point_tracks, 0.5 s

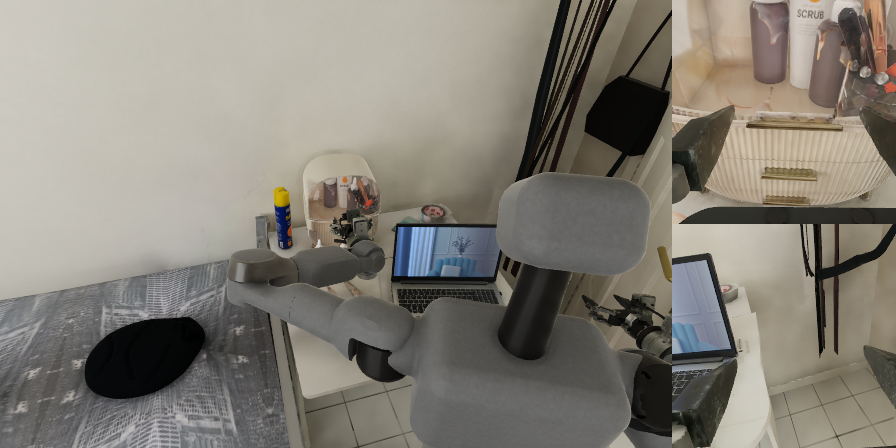R 711 196 1088, -6 -37 93, 100 0 6, 88. L 39 -24 1387, -17 -41 90, 98 -14 12, 85. Camera 1046, 0 -78 -62
0: (631.8, 322.8, 0.977)
1: (579.8, 296.7, 1.085)
2: (618.1, 296.1, 1.091)
10: (354.6, 231.9, 1.279)
11: (362.0, 215.1, 1.394)
12: (332.3, 219.2, 1.381)

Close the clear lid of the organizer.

10: (351.2, 228.9, 1.248)
11: (360.8, 215.2, 1.365)
12: (329.9, 217.6, 1.354)
